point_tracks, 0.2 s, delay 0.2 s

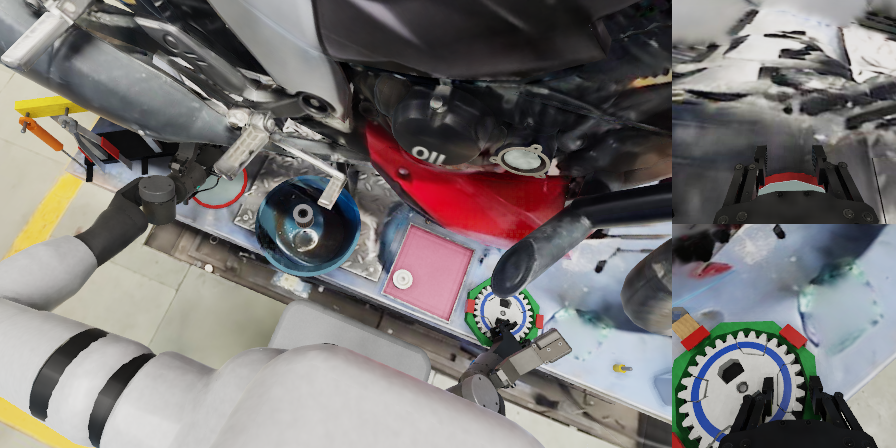R 375 226 839, 65 -21 73, 54 81 -25, 34. L -254 -182 971, 30 -53 79, 93 36 -11, 42. Camera 904, 0 -30 -95
0: (498.0, 360.9, 0.751)
1: (510.5, 323.1, 0.846)
2: (527.6, 346.1, 0.833)
10: (200.3, 168.7, 0.876)
11: (240.5, 151.7, 0.968)
12: (217.0, 142.8, 0.975)

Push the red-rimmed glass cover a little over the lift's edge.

0: (498.3, 362.2, 0.744)
1: (510.8, 324.1, 0.839)
2: (528.0, 347.2, 0.826)
10: (200.3, 168.7, 0.876)
11: (240.6, 151.7, 0.968)
12: (216.9, 142.8, 0.975)
